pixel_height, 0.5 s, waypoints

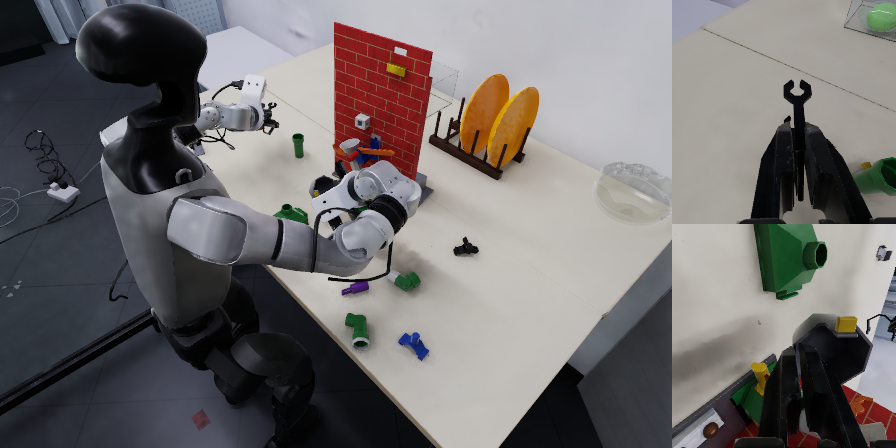R -11 600 651, -49 70 51, -45 -71 54, 2. L -169 583 952, 23 47 85, 96 0 -26, 6. Camera 683, 0 72 70, 100 0 0

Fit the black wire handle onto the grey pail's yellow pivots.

R331200084499499500498 L279053265560534490494
